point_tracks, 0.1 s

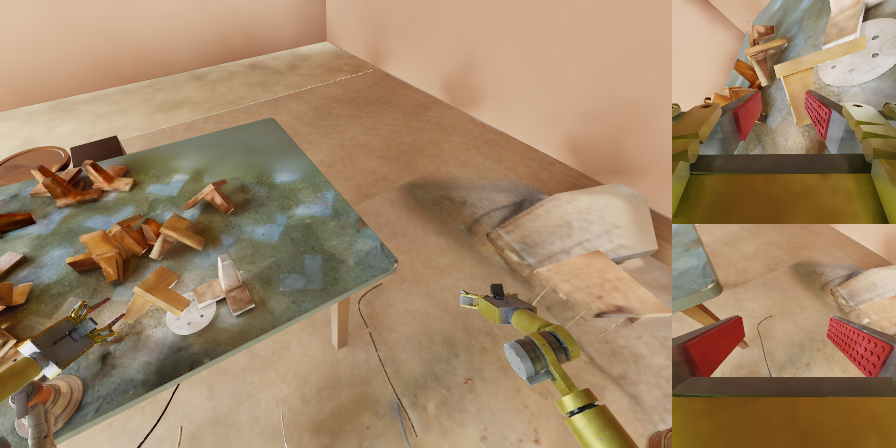R 412 201 927, 0 -4 100, 100 0 0, 83. L -600 230 853, 6 -25 97, 61 78 17, 49. Base. Camera 915, 0 -69 -72
0: (499.1, 305.8, 0.807)
1: (460.4, 293.5, 0.927)
2: (496.0, 293.4, 0.926)
10: (72.6, 337.2, 0.737)
11: (120.4, 319.8, 0.859)
12: (101.7, 300.9, 0.847)
base: (0.000, 0.000, 0.000)

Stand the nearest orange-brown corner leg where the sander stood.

0: (499.2, 305.9, 0.807)
1: (460.4, 293.6, 0.927)
2: (496.0, 293.5, 0.926)
10: (76.7, 338.7, 0.743)
11: (128.5, 324.3, 0.867)
12: (99.1, 297.8, 0.850)
